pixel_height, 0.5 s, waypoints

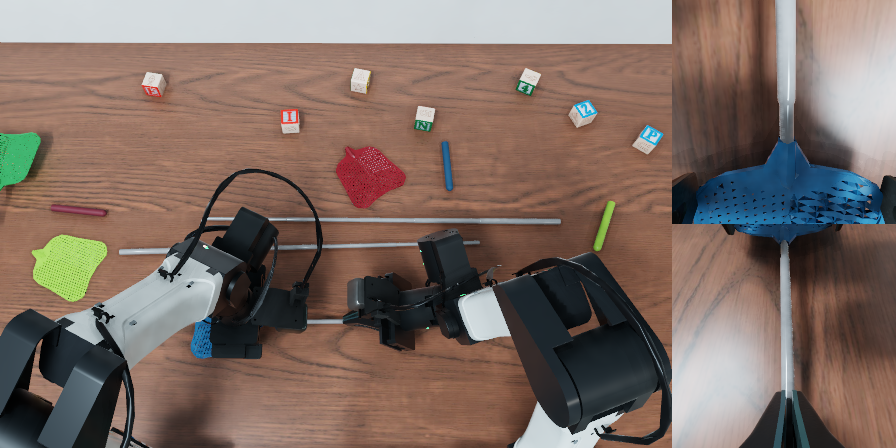R 9 868 227, -86 52 0, 0 0 100, 6. L -146 863 224, 5 100 2, -1 2 -100, 87. Camera 893, -2 91 41, 100 2 0

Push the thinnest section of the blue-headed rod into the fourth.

R350320026500499501495 L256319033500501495490
